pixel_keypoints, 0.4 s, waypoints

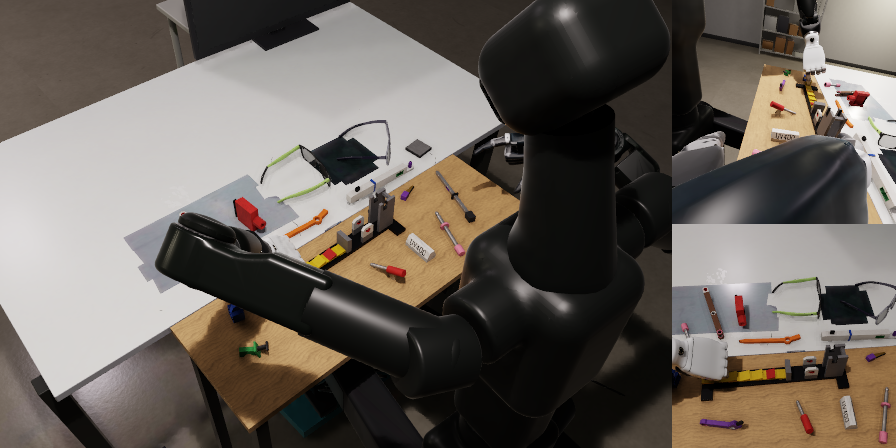R 325 -108 1306, -78 59 -19, -62 -69 37, 98, tips -29 53 169, -31 165 175, -33 99 117, -52 101 114, -69 103 109. L -115 122 1276, -24 55 80, 79 -37 49, 15, tips -7 92 172, -7 131 183, 6 98 122, 25 101 123, 44 103 122. Camera 1054, 0 -68 -74

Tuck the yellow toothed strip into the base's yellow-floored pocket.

L454542502447584500439590506t500500500i500500500
